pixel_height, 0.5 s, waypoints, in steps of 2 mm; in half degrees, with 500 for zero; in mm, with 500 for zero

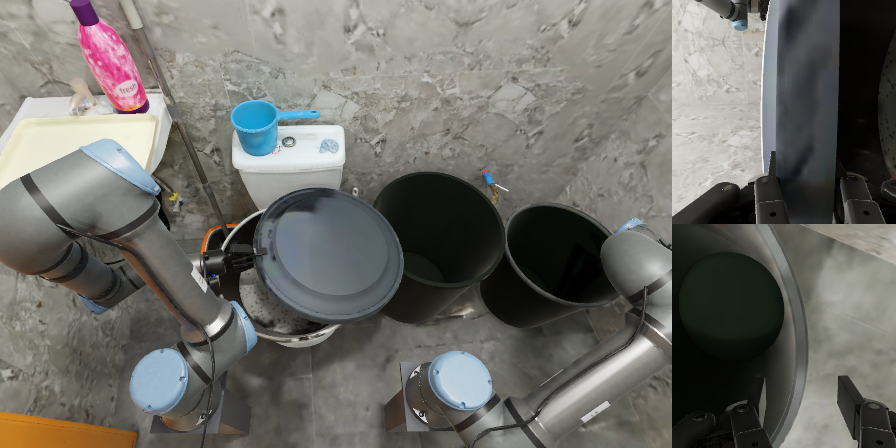R 998 1104 481, -4 100 8, 48 9 -87, 50. L -193 969 523, 96 9 26, -9 100 -3, 31. Camera 1620, 2 84 55, 100 -2 0

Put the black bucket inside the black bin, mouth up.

R616297226500500500499 L259246361501500493470
